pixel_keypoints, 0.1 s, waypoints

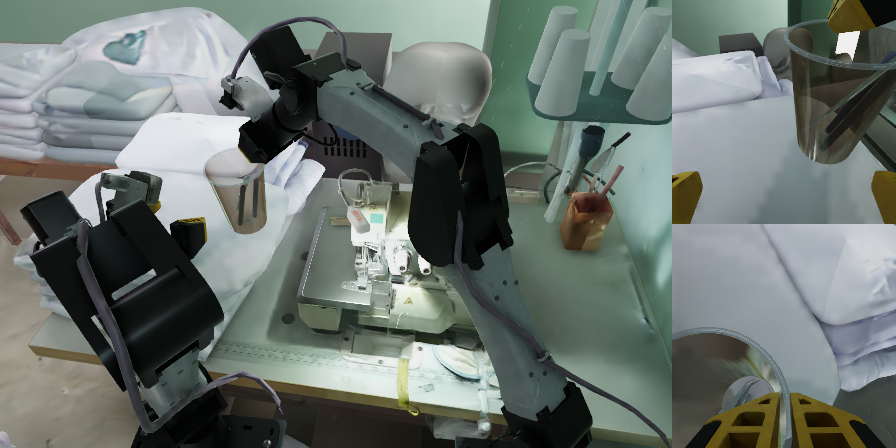R -141 -127 805, -55 25 79, 56 -59 58, 4. L -258 -15 767, 48 -42 77, 88 29 -38, 94. Camera 699, -5 -73 -68

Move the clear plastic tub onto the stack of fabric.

R450343500407400491426379508 L281539498369503497317473498
